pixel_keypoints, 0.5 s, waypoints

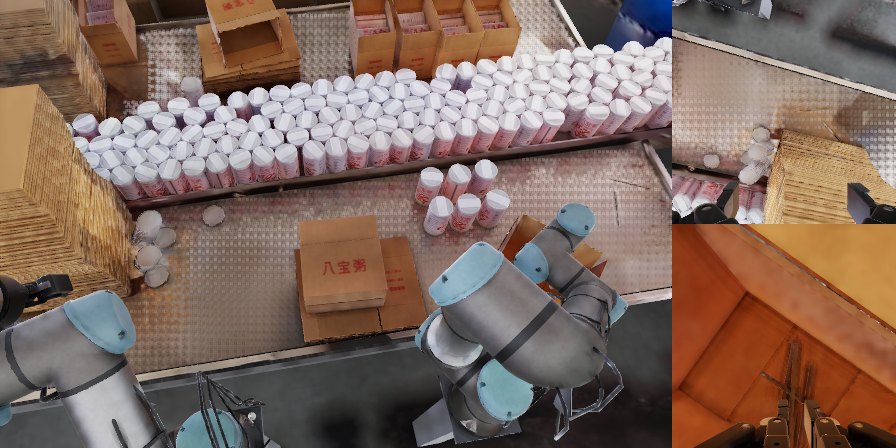R 517 153 1278, 1 53 85, -100 1 1, 17. L -488 125 777, -16 15 98, -91 37 -20, 87. Camera 1254, 0 -48 -88

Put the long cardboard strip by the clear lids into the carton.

R730509394720547403701547403 L161616499165635499236594500
